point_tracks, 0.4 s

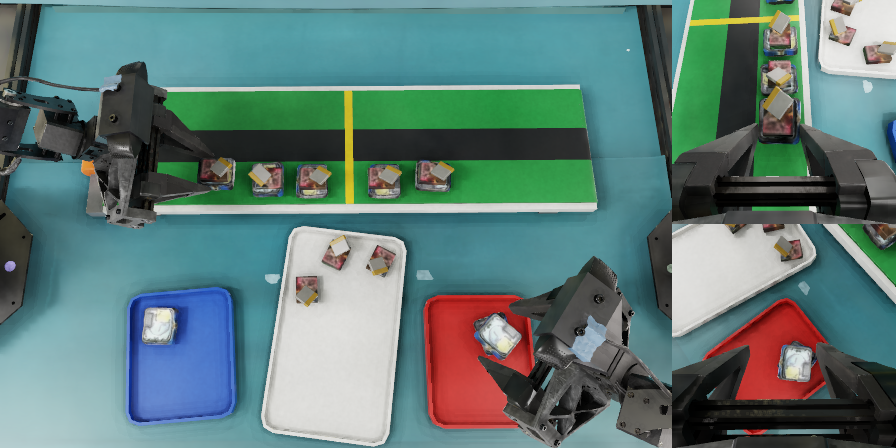R 174 116 582, -53 -13 84, 59 -76 26, 57. L -156 -62 659, 75 18 64, 0 97 -26, 36. Camera 685, 0 -28 -96
0: (614.0, 377.4, 0.481)
1: (484.7, 366.9, 0.572)
2: (523.0, 306.5, 0.592)
10: (98.1, 143.6, 0.583)
11: (201.0, 193.8, 0.652)
12: (204.1, 148.5, 0.667)

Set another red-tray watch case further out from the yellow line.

0: (621.6, 386.8, 0.499)
1: (495.8, 364.3, 0.592)
2: (539.1, 309.0, 0.608)
10: (106.5, 150.8, 0.602)
11: (206.5, 185.6, 0.675)
12: (207.5, 170.1, 0.681)
